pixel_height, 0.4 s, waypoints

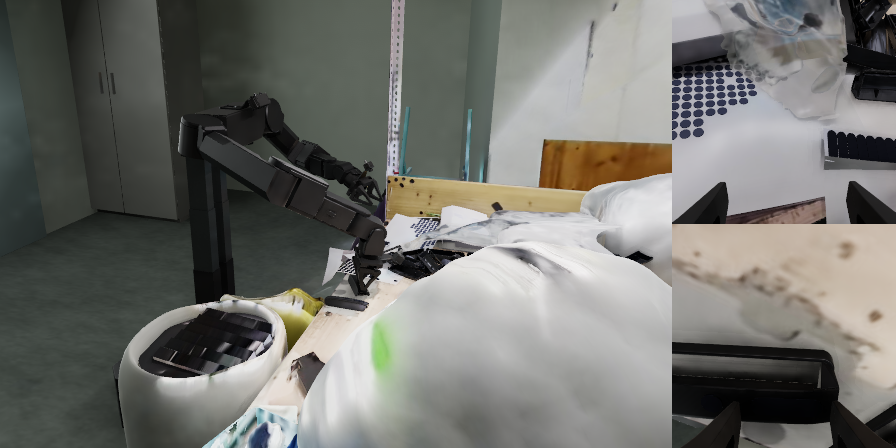R 76 760 1588, -19 98 5, 18 9 -98, 45. L 139 661 2055, 66 50 -55, -64 0 -77, 59. Camera 795, 0 34 94, 100 0 0

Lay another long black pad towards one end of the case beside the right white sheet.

R363278050500500498499 L375201134500500500501
